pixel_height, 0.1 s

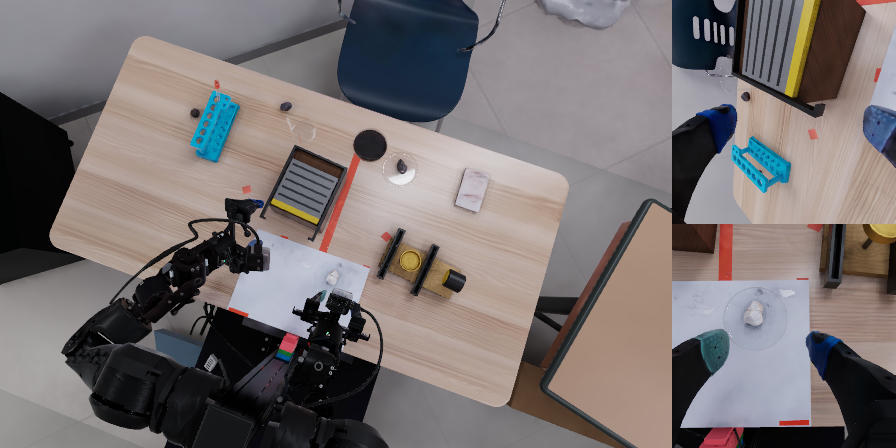R 8 1026 -17, 21 77 60, 94 1 -34, 59. L -160 966 144, 53 65 54, -12 69 -72, 94. Camera 1137, 0 99 14, 100 0 0

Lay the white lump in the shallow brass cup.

R334294097490502504491 L262215167505510514500
